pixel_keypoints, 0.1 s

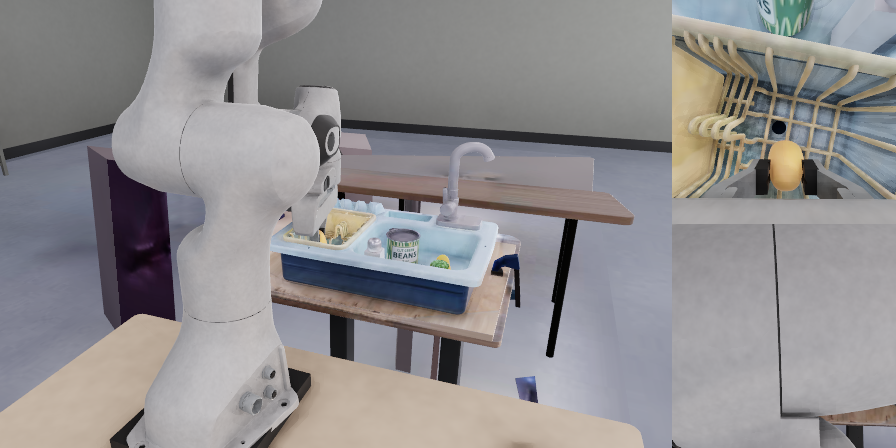R -36 22 1013, -1 93 37, -23 36 -91, 26. Camera 467, -1 -93 -37

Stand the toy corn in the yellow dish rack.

R482430505487511501481523506
